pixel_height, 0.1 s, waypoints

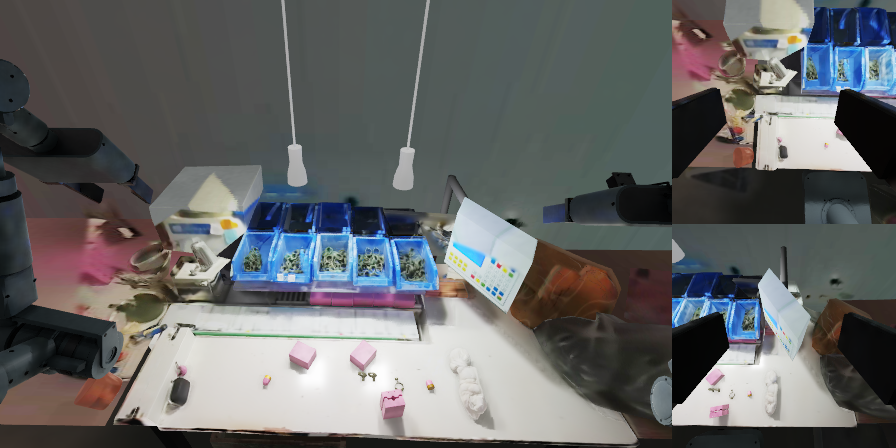R 424 320 465, 1 62 78, 100 2 -3, 88. L -411 314 529, -1 82 57, 100 1 0, 88. Base. Head 0 36. Camera 872, 0 59 81, 100 0 0

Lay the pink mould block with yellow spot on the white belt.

R577215552 L122194559500500500499 B515500500
